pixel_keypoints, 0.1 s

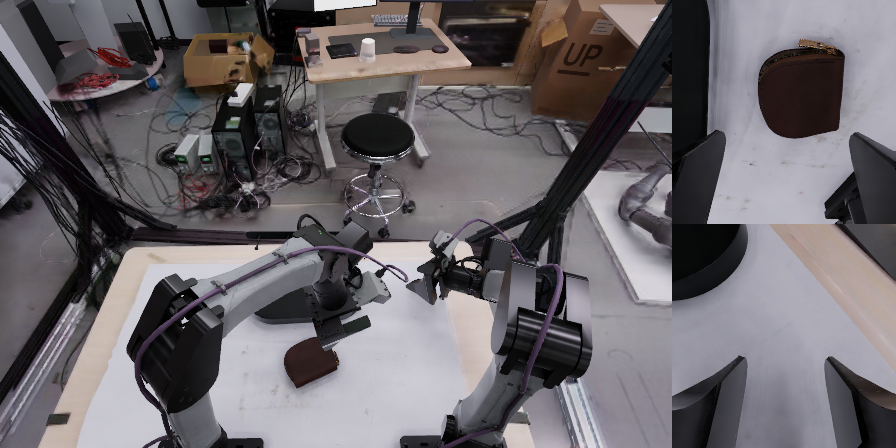R 196 130 868, -78 -17 60, 56 -61 56, 55. L -26 212 736, 16 67 72, 30 67 -68, 86. Camera 809, -1 -65 -76

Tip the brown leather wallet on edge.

R630597510574592510589559512 L491618532504694538484626529
